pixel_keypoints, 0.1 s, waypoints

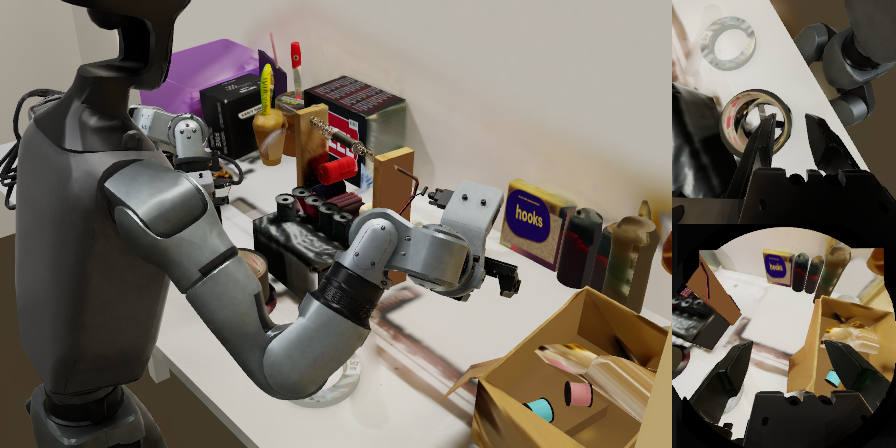R 156 56 877, 38 14 91, 86 30 -41, 82. L -187 45 1083, 12 99 -10, -98 10 -19, 32. Camera 708, 0 -85 -53

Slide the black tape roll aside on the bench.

R610561500 L359420500352549502385543501
